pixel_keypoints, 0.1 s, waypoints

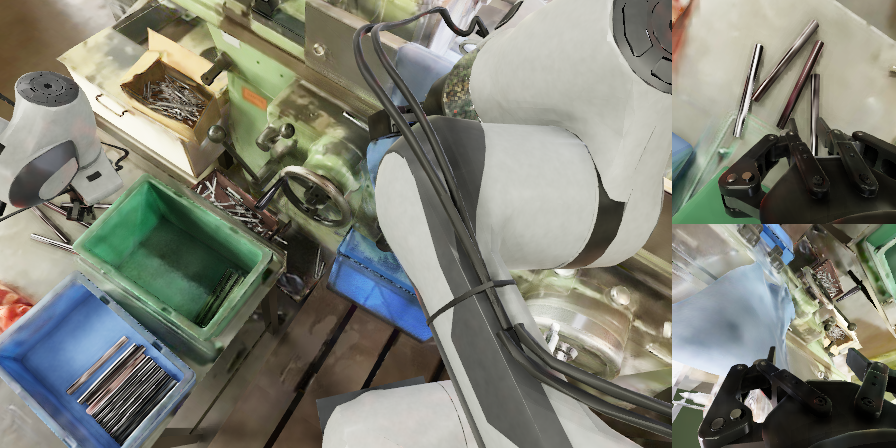R 98 -122 562, -21 -6 97, -97 15 -20, 88. L -478 -32 869, -31 42 85, 0 -90 44, 30. Camera 848, 11 -41 -90

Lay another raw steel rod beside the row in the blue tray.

R623330500618349501535363499 L247426516261452516255489514
